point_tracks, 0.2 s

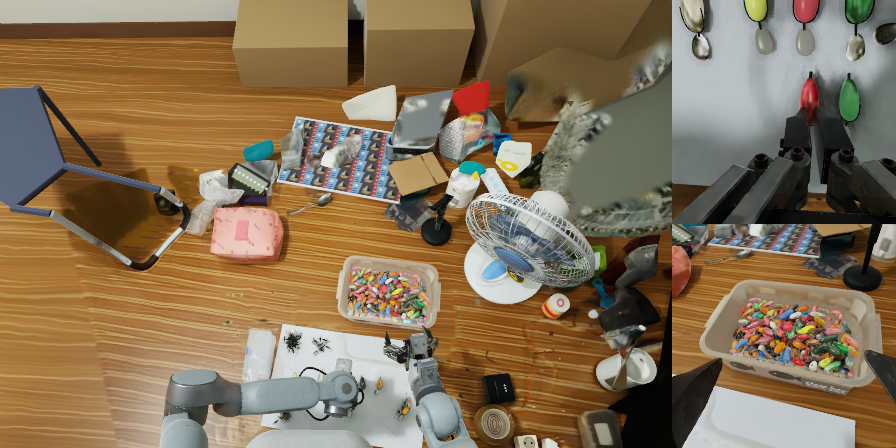R 189 290 1338, -13 -47 88, 99 -13 8, 101. L 17 542 1452, 3 45 89, 99 12 -9, 5. Camera 1560, -2 -46 -89
0: (416.2, 359.5, 1.233)
1: (382.7, 332.0, 1.334)
2: (425.5, 325.4, 1.343)
10: (340.8, 399.0, 1.345)
11: (345.6, 404.9, 1.450)
12: (337.3, 403.6, 1.453)

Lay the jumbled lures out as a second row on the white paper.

10: (340.9, 400.2, 1.350)
11: (345.5, 406.1, 1.455)
12: (337.5, 404.8, 1.457)
